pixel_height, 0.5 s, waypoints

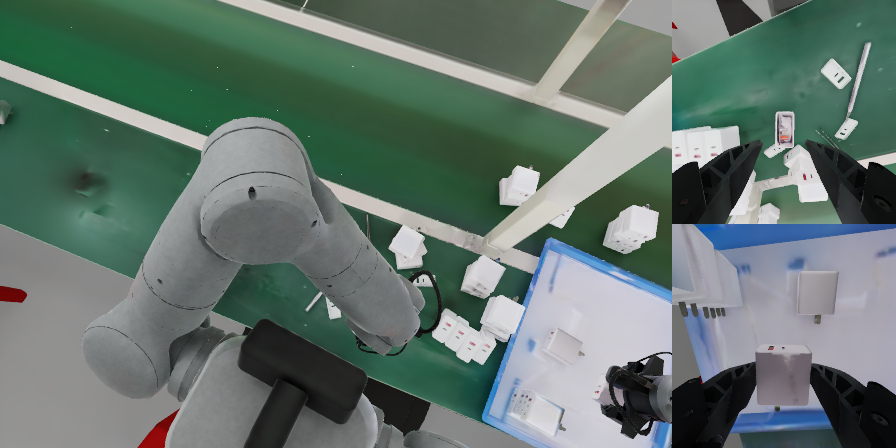R 536 922 -56, -2 100 1, 54 0 84, 55. L 110 905 115, 14 97 17, -76 0 65, 51. Camera 1014, 0 95 30, 100 0 0

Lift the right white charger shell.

R599394040499500501460 L391304108500500500501
